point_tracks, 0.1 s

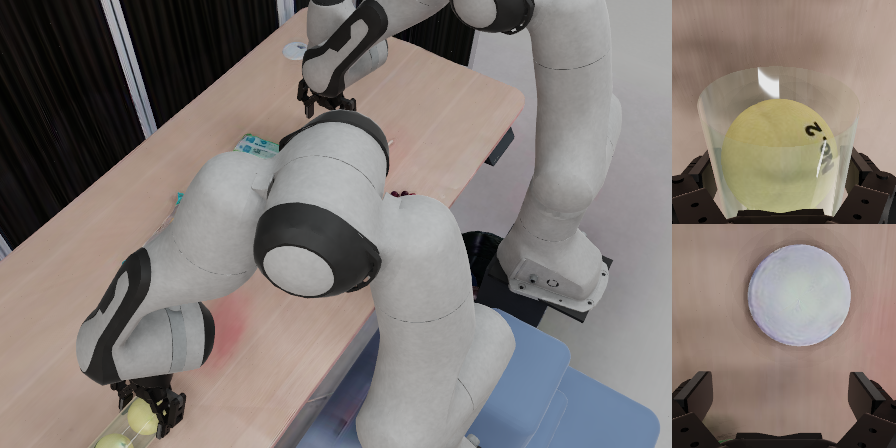R -22 -233 1517, -3 61 79, 83 46 -32, 84. L -326 332 1119, -23 85 47, 85 41 -32, 72. Camera 1135, 0 -60 -80
0: (327.3, 82.0, 1.422)
1: (307.9, 113.4, 1.533)
2: (345.1, 132.1, 1.500)
10: (150.9, 366.5, 1.062)
11: (164.8, 433.3, 1.104)
12: (123.5, 405.9, 1.133)

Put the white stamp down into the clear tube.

0: (328.9, 70.8, 1.372)
1: (310.6, 104.1, 1.486)
2: (349.0, 122.7, 1.450)
10: (151.8, 366.3, 1.063)
11: (155.8, 427.8, 1.109)
12: (132.6, 412.4, 1.126)
